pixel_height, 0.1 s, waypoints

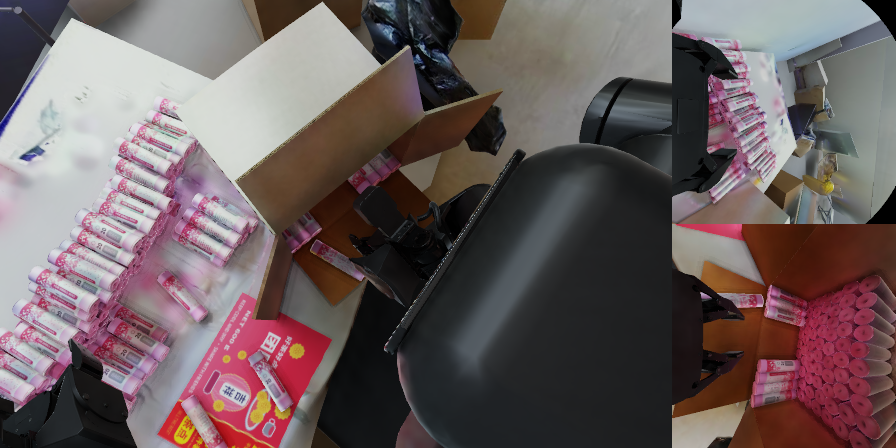R 56 882 160, -43 82 38, 67 1 75, 49. L -397 668 -63, -53 57 64, 77 1 63, 105. Camera 946, 0 98 19, 100 0 0

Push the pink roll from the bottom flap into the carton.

R356250064499489502501
